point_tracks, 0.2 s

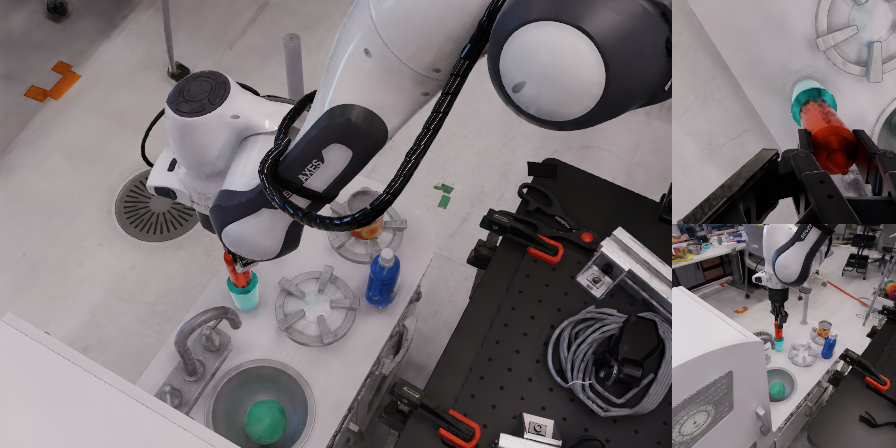R -144 46 1043, 0 54 84, 51 73 -46, 34. Camera 1059, 0 -53 -85
0: (225.9, 210.0, 0.941)
1: (228.6, 241.9, 1.055)
2: (245.1, 269.5, 1.030)

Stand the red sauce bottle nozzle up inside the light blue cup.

0: (226.0, 213.8, 0.949)
1: (233.6, 253.7, 1.055)
2: (239.7, 264.0, 1.046)
